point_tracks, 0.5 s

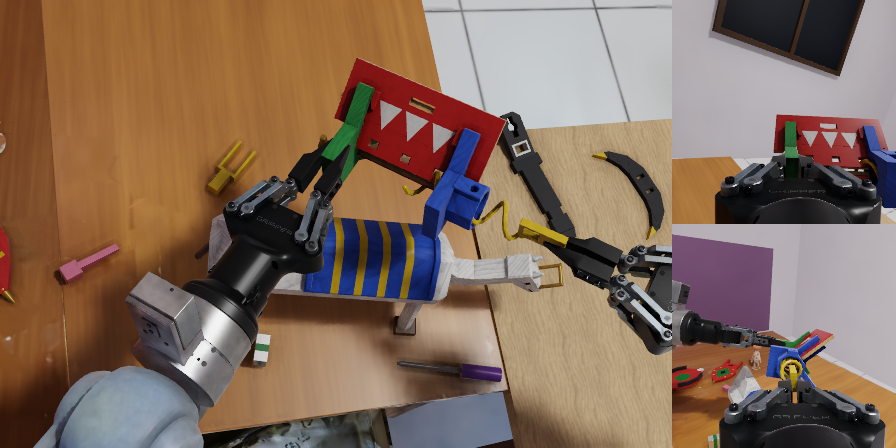R 185 17 646, -86 -43 28, 50 -80 32, 6. L 0 -65 681, 50 -74 45, 86 40 -30, 14. Camera 872, 14 -34 -93
0: (698.6, 309.7, 0.612)
1: (550.2, 256.7, 0.641)
2: (563.2, 231.2, 0.650)
10: (262.2, 252.6, 0.627)
11: (353.1, 157.8, 0.676)
12: (320.0, 143.4, 0.686)

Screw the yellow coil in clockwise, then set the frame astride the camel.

0: (693.8, 307.5, 0.613)
1: (550.1, 245.8, 0.639)
2: (554.0, 239.7, 0.656)
10: (262.2, 252.6, 0.627)
11: (346.2, 154.8, 0.678)
12: (326.7, 146.3, 0.684)
